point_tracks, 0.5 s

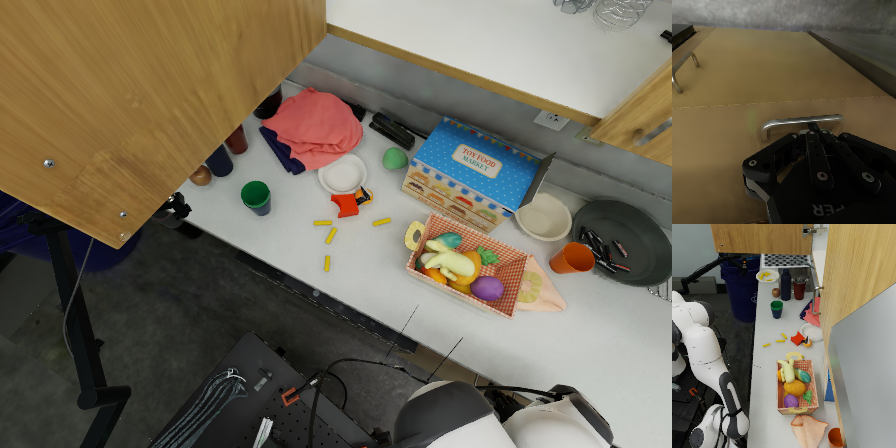R 425 450 864, 0 -8 100, -91 -42 -3, 0. Camera 1053, 0 -40 -92
0: (516.3, 418.9, 0.744)
1: (494.8, 390.0, 0.864)
2: (488.1, 387.0, 0.863)

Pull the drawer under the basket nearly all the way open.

0: (501.4, 457.7, 0.712)
1: (483.3, 427.5, 0.831)
2: (476.4, 423.6, 0.832)
